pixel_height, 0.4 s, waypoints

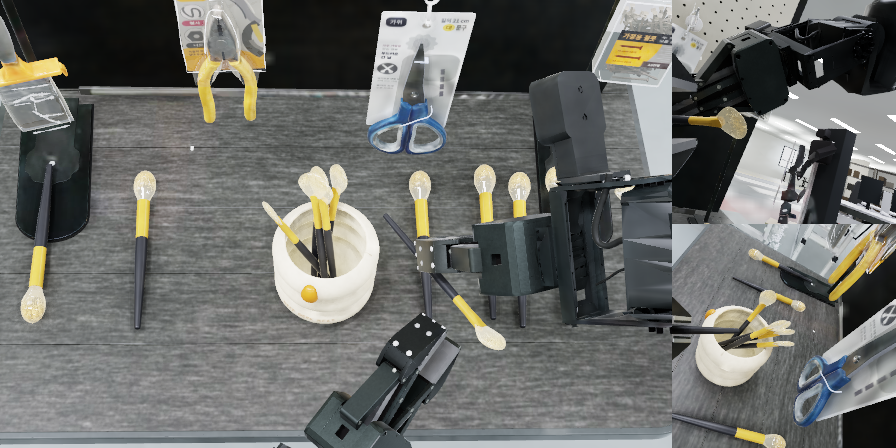R 105 677 330, -60 73 32, 79 48 38, 7. L 97 688 254, 60 -27 75, 39 92 3, 36. Camera 875, 2 88 47, 100 -3 0

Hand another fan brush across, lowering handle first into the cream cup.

R440248206500499501493 L435337189504500502501
